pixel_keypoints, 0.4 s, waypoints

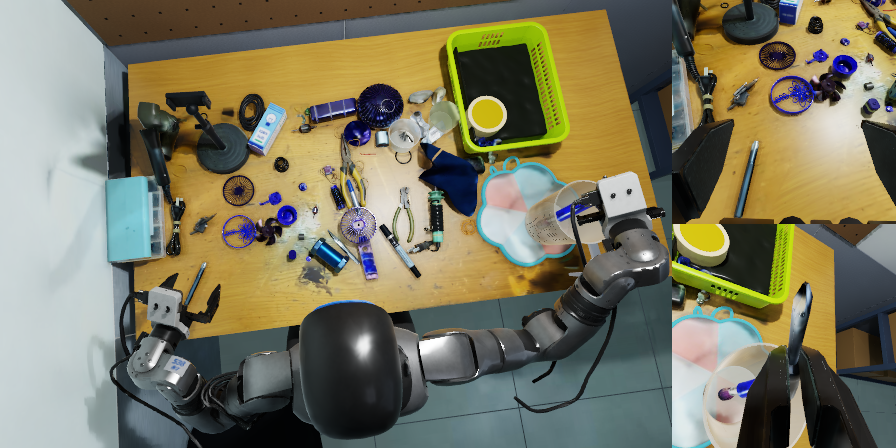R 461 -60 690, 13 -68 72, 86 -29 -43, 7. L -266 113 761, 22 -69 69, 97 23 -8, 82. Camera 941, 0 -16 -99

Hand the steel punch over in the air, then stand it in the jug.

R769519648742468640752472655 L329673500
